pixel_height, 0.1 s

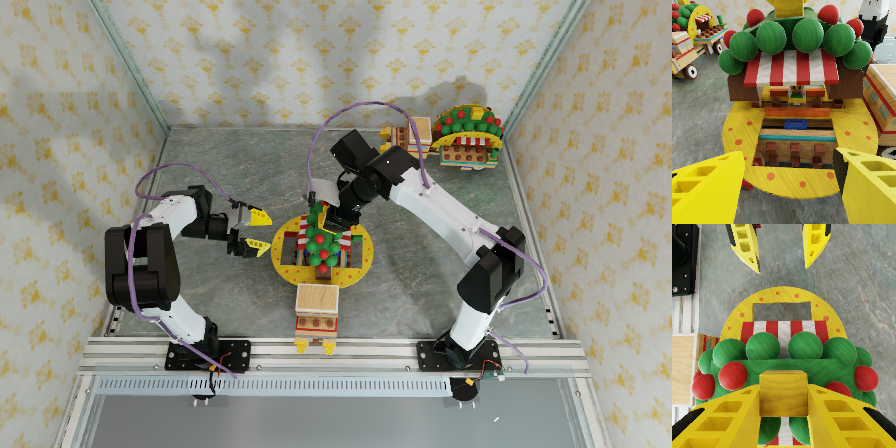R -15 721 422, -54 84 -1, 5 4 100, 28. L -165 799 424, 96 27 2, 3 -1 -100, 60. Camera 954, 1 87 49, 100 -1 0

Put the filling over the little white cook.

R324216236502501503472 L266234156500500500499
